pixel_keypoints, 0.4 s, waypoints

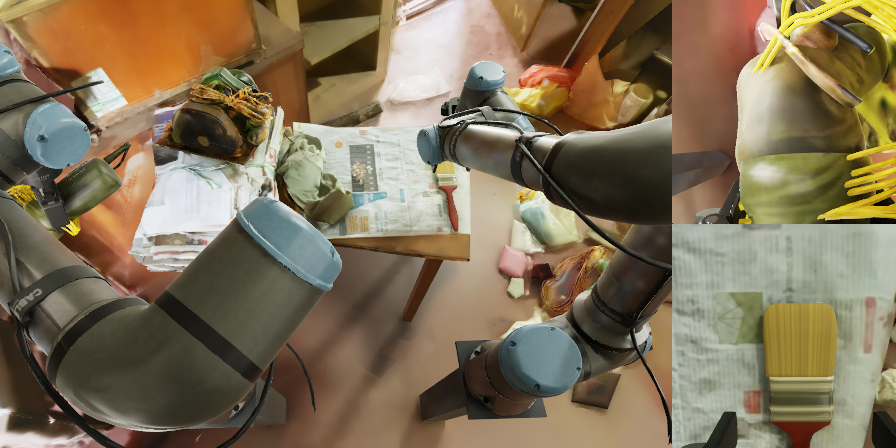R 310 -147 1078, 2 49 87, 100 -4 0, 87. L -526 -17 748, -23 63 74, -59 -70 40, 77. Camera 931, -2 -49 -87

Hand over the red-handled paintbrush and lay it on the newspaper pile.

R622395536594437533628435533 L202417500219472489229502511
